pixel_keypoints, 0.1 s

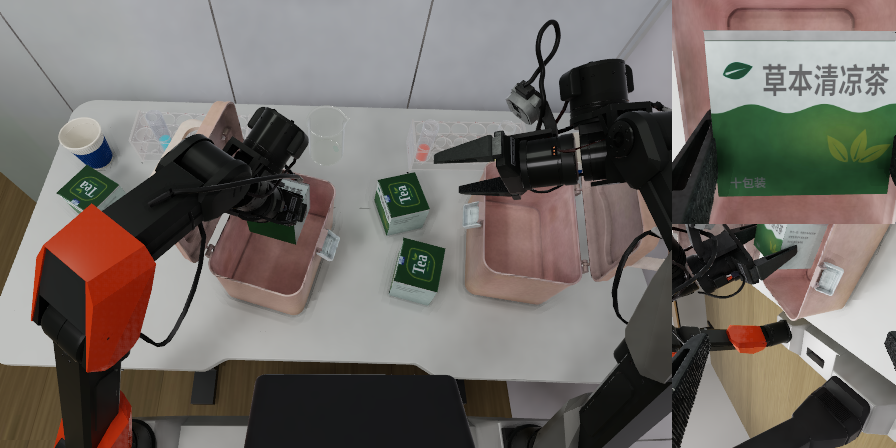R 157 -61 586, -85 7 52, 51 29 81, 100. L -96 -25 711, 10 3 99, 96 27 -10, 79. Camera 776, 2 -46 -89

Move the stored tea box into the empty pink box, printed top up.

R720411500604402497632455503 L417443437472468444414441449
